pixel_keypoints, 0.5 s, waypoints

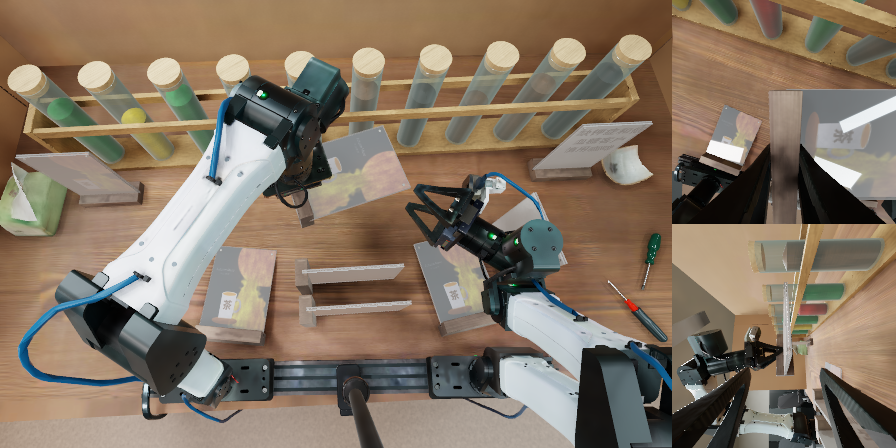R 137 -38 620, -83 -53 18, 0 33 94, 72. L -69 -72 613, -8 13 99, 94 -31 12, 23. Camera 786, 0 -31 -95

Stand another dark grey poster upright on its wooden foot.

R615499518558424509549459516 L455403495464433494452438499
